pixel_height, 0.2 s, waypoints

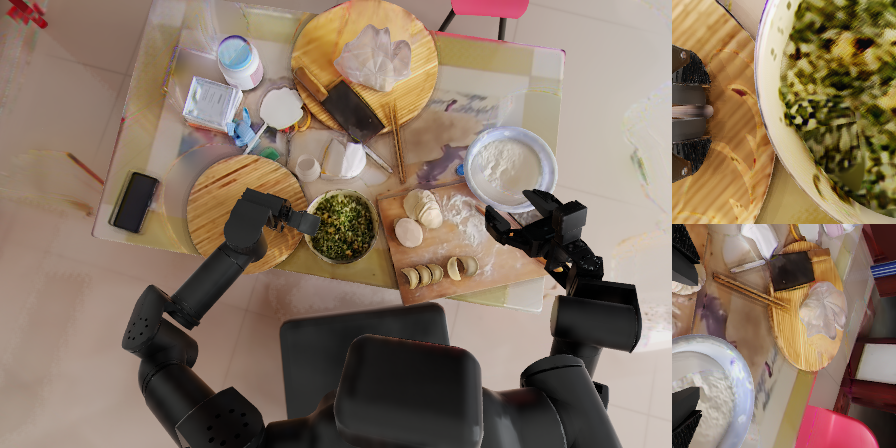R 377 890 200, -31 58 75, 92 0 38, 82. L -153 1119 192, 4 100 7, -33 8 -94, 11. Camera 1149, 0 99 15, 100 0 0

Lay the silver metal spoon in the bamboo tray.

L283218027499500500521
